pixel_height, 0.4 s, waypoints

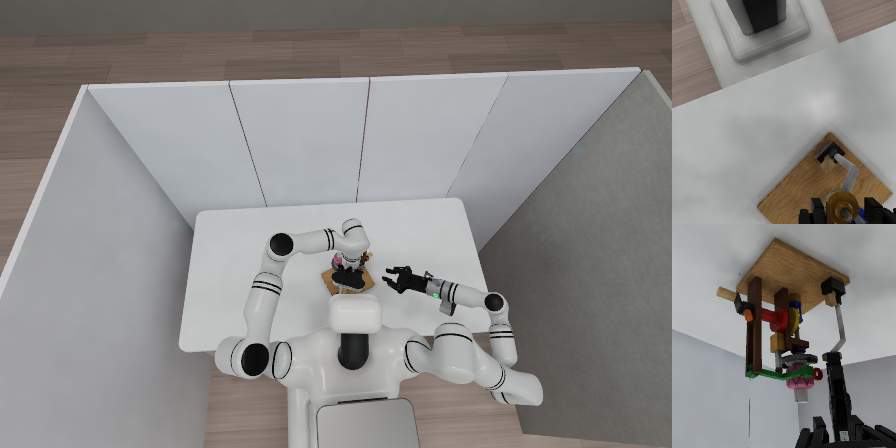R 180 1082 401, -81 42 41, -45 0 -89, 24. L 58 1172 426, 1 100 -1, -95 1 30, 41. Camera 1356, 1 88 48, 100 -1 0

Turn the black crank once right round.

R390274273503499497508 L349277190500500500509
